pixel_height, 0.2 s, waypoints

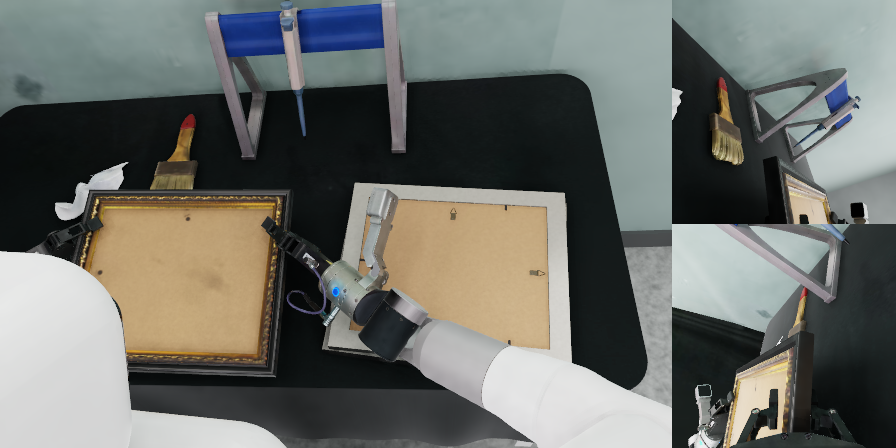R -202 783 467, -68 15 72, 37 91 16, 27. L -504 772 487, 78 14 60, 35 -90 -24, 25. Camera 875, -12 85 51, 99 14 0

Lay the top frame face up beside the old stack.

R269231082498502498473 L095231083496497502475
